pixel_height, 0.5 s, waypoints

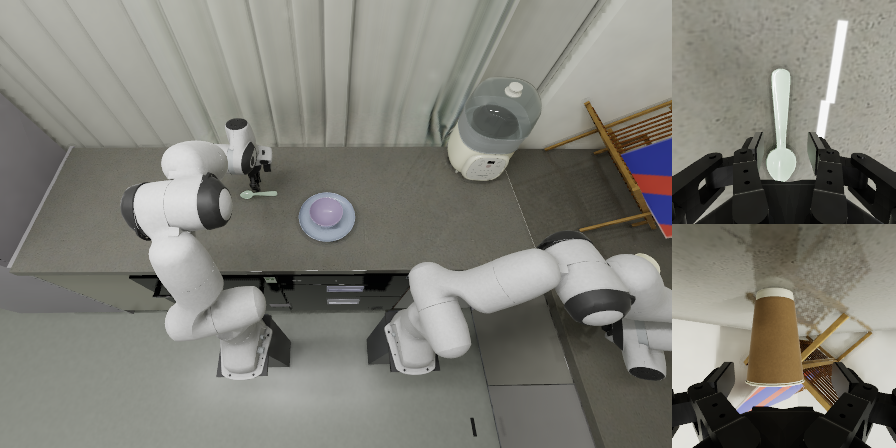R 1033 1024 290, 52 34 78, -83 -1 56, 85. L -304 1048 746, 0 100 0, 10 0 -100, 40. Camera 1137, 2 88 47, 100 -2 0

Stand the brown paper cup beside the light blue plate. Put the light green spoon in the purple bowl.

R634292098502503497499 L258184089500500500499
